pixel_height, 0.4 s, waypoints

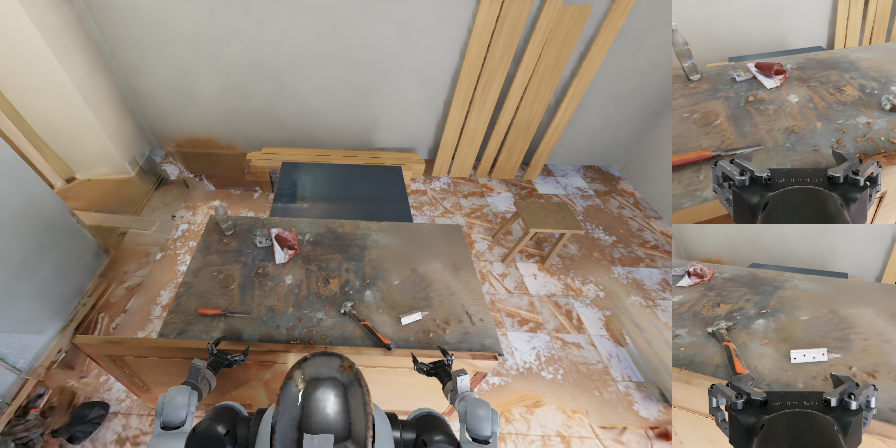R 343 1083 345, -18 58 80, 97 -1 23, 102. L -339 1074 369, 23 55 80, 95 3 -30, 102. Camera 1251, 1 75 66, 100 -2 0

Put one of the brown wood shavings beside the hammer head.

R414345165484501497483
